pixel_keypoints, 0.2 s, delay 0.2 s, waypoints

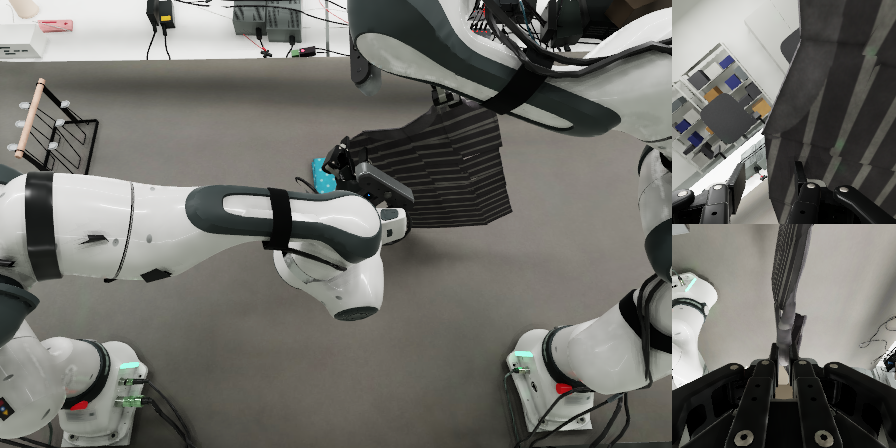R 184 -198 630, 51 33 79, -2 -92 39, 11. L 36 -152 807, 2 -82 57, 78 37 51, 45. Camera 1043, 1 -39 -92

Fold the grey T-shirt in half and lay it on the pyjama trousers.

R591235500617319504615304497 L520448507532389503509369508
